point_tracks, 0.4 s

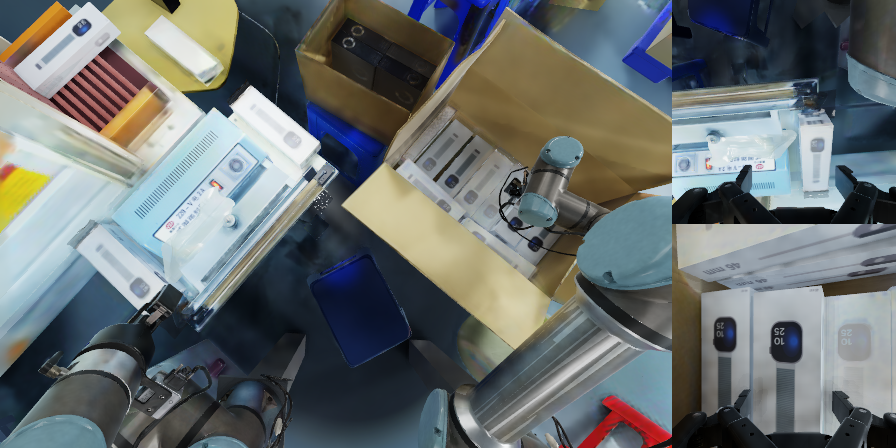R 578 -47 968, 27 35 89, -69 -58 44, 88. L -310 141 523, -28 -19 94, -72 69 -8, 88. Camera 780, -2 -14 -99
0: (537.4, 190.8, 0.861)
1: (543.1, 218.6, 0.945)
2: (509.5, 198.9, 0.992)
10: (122.0, 350.7, 0.411)
11: (122.4, 333.5, 0.519)
12: (172.3, 286.7, 0.528)

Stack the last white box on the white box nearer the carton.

0: (538.2, 193.0, 0.866)
1: (543.9, 220.4, 0.950)
2: (510.3, 200.7, 0.997)
10: (122.0, 350.5, 0.411)
11: (122.4, 333.3, 0.519)
12: (172.2, 286.6, 0.528)
